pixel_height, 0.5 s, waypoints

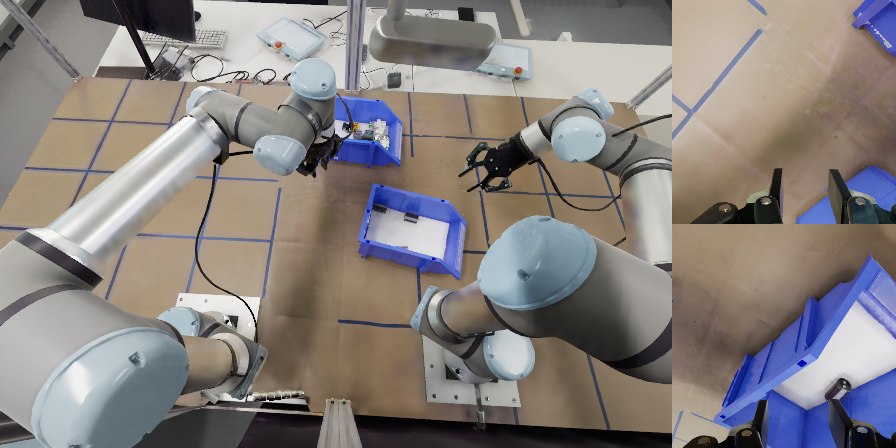R 370 717 455, -54 84 -8, 41 18 -89, 45. L -43 665 459, -3 99 10, 79 -4 61, 34. Camera 948, 0 91 41, 100 -1 0

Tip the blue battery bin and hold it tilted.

R475207150476577532499 L368185256524426496499
